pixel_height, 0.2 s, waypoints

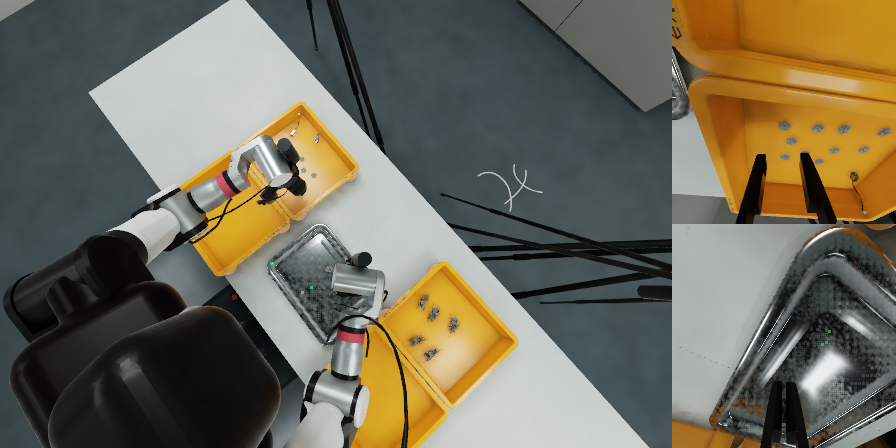R 30 963 9, 6 100 -2, -35 0 -94, 3. L -143 936 306, -6 100 -7, -76 0 65, 31. Camera 1019, 0 98 18, 100 0 0

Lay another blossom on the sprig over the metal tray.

R351285060500504504497 L294186083500500500501
